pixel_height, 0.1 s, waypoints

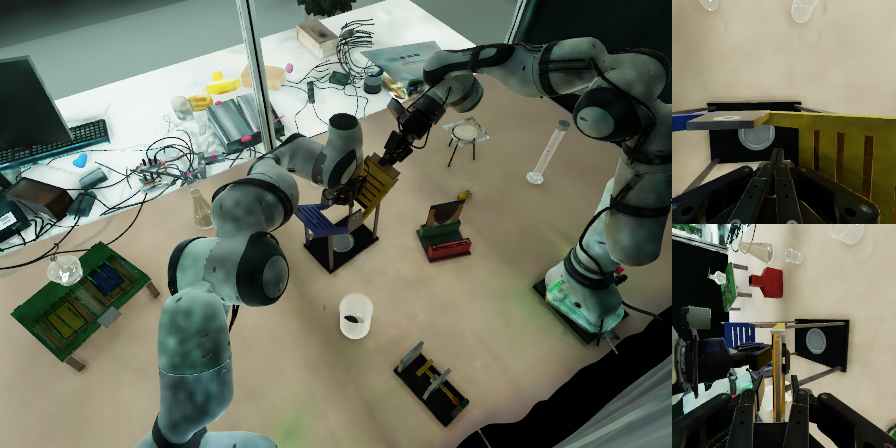R 144 896 895, -63 58 -52, 45 82 36, 34. L 40 985 819, 8 99 11, 76 -13 63, 0. Camera 1154, 0 80 60, 100 0 0

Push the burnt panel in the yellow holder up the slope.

R385164258500499500499 L353203170498500497499
